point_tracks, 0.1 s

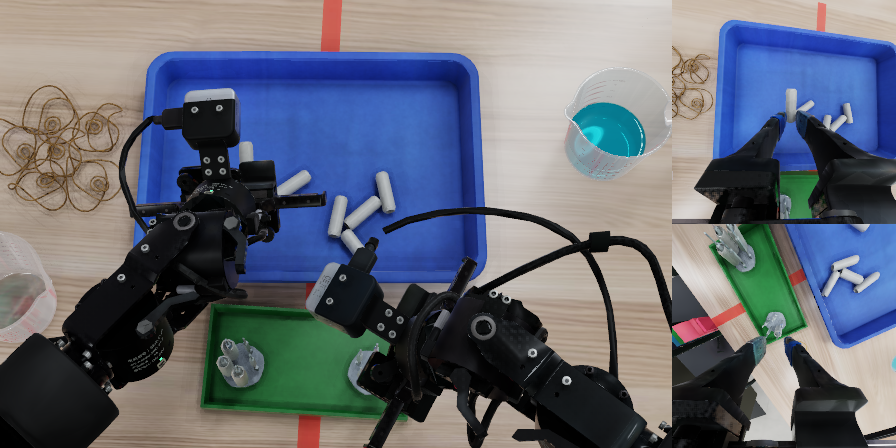R 44 111 813, -27 16 95, 48 -83 28, 22. L -83 -44 884, 9 -32 94, 99 -5 -12, 12. Camera 900, 0 -32 -95
0: (440.2, 349.5, 0.699)
1: (375.9, 376.9, 0.807)
2: (398.9, 333.9, 0.819)
10: (217.9, 218.0, 0.771)
11: (262.4, 175.6, 0.882)
12: (228.1, 177.5, 0.885)

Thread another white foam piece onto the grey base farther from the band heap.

0: (441.1, 347.3, 0.693)
1: (376.9, 374.8, 0.801)
2: (399.8, 332.2, 0.812)
10: (210.5, 265.8, 0.760)
11: (258.4, 201.1, 0.864)
12: (228.2, 200.2, 0.868)
